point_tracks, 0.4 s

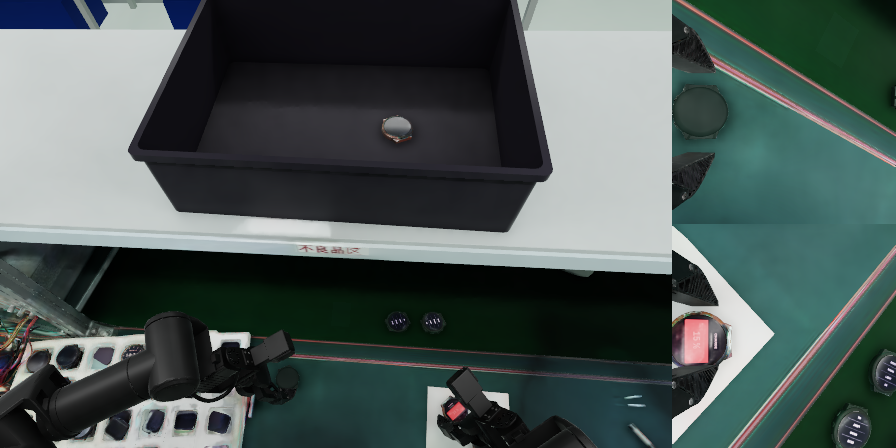R 257 402 914, -21 22 95, 79 -54 29, 54. L -112 341 948, 44 35 83, 37 77 -52, 73. Camera 1017, -6 -54 -84
0: (484.2, 422.3, 0.800)
1: (442.2, 421.2, 0.904)
2: (466.2, 398.2, 0.925)
10: (254.2, 372.6, 0.849)
11: (292.9, 395.8, 0.924)
12: (279.9, 356.1, 0.973)

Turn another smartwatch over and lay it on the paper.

0: (484.1, 422.3, 0.800)
1: (439.3, 423.9, 0.901)
2: (468.8, 395.7, 0.928)
10: (254.7, 372.8, 0.852)
11: (293.3, 395.8, 0.928)
12: (280.3, 356.1, 0.976)
